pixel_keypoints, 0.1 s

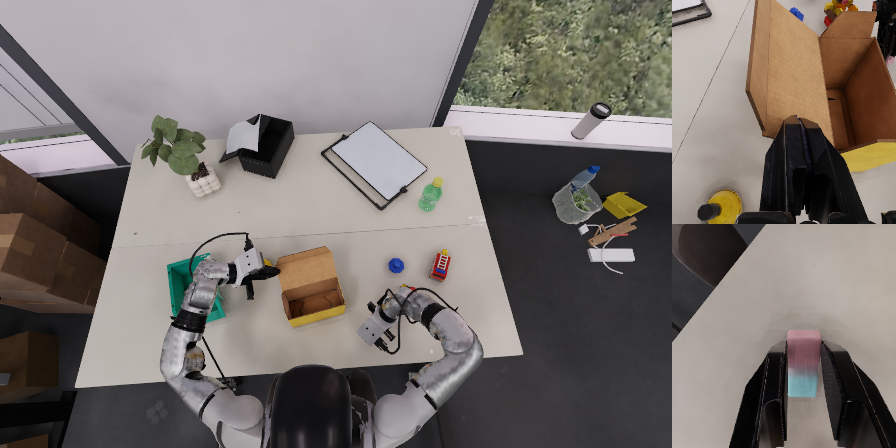R 89 297 926, -37 66 66, -69 -66 28, 19. L -152 122 860, 78 7 62, 26 86 -43, 0. Camera 1002, 0 -43 -90

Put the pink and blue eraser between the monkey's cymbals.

R556623505530656501526647494 L394573500441577500440566500
